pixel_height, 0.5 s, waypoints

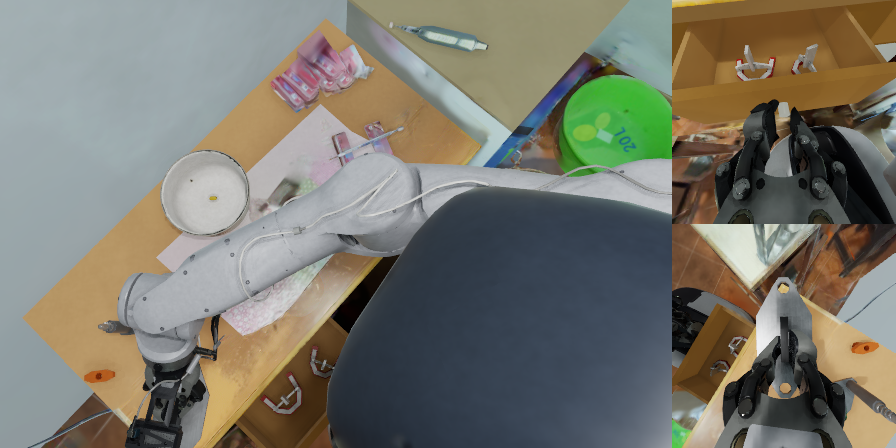R -255 888 -125, -11 75 -66, -99 0 17, 11. L 10 1052 -169, -58 42 69, 77 0 64, 14. Camera 1087, 0 98 20, 100 0 0

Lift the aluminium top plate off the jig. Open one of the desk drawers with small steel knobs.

R177411199501500500489 L344425034500501500486
